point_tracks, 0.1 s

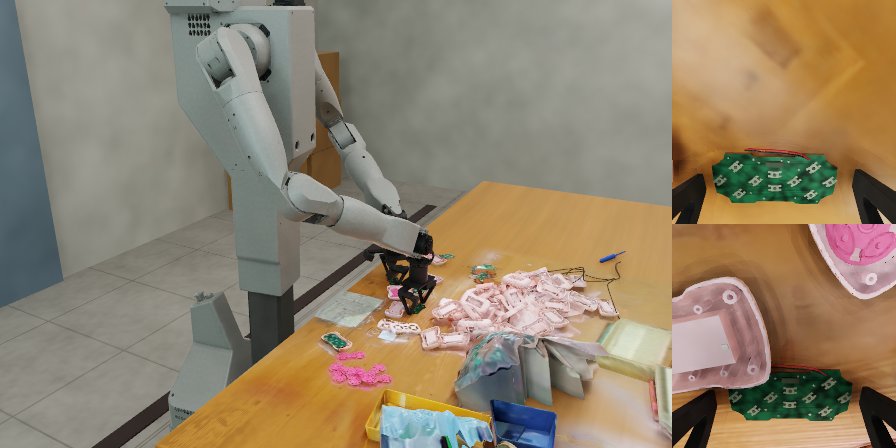R 251 255 1845, -1 94 35, 59 -27 76, 89. L 198 183 2038, 0 94 34, -18 -33 92, 89. Base. Camera 885, 0 -94 -34
0: (418.6, 270.5, 1.804)
1: (407.6, 312.3, 1.804)
2: (424.7, 299.1, 1.886)
10: (394.6, 244.9, 1.997)
11: (389.3, 270.8, 2.088)
12: (397.9, 284.0, 1.987)
base: (0.000, 0.000, 0.000)

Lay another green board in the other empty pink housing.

0: (418.7, 270.8, 1.804)
1: (407.7, 312.5, 1.804)
2: (424.8, 299.3, 1.887)
10: (394.6, 245.5, 1.996)
11: (389.3, 271.3, 2.087)
12: (397.9, 284.6, 1.986)
